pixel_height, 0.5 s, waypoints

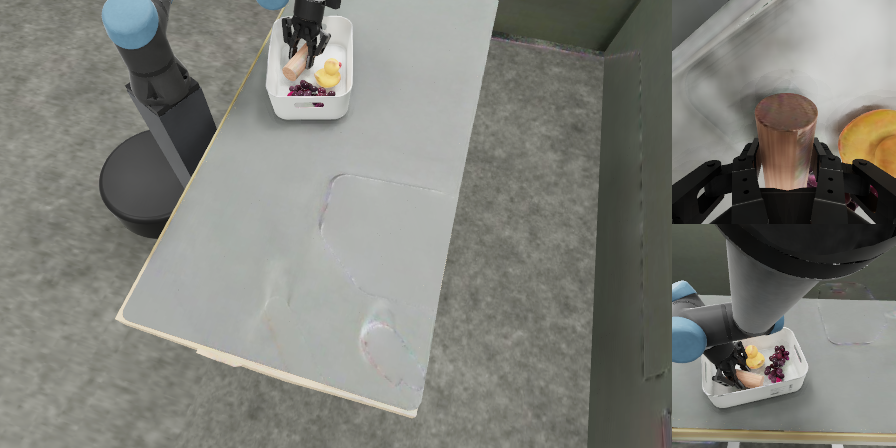R -96 845 924, -21 91 -36, 86 -1 -51, 41. Camera 885, 0 89 46, 100 0 0

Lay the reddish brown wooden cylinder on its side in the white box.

R301060035500500500517
